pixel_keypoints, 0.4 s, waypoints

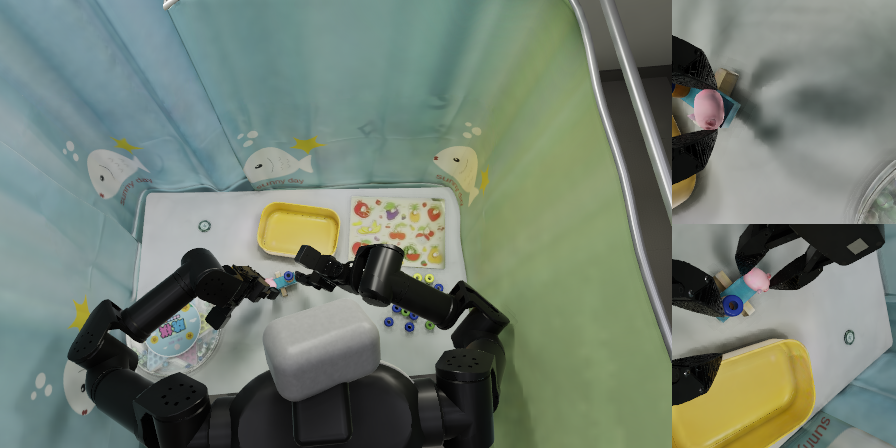R -98 120 1246, -54 -5 84, 45 -86 23, 37. L -197 181 1285, 19 14 97, -77 -60 24, 38. Camera 1325, -2 -34 -94

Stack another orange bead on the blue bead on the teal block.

R511598503487575510508558505 L419591500427583499440599501
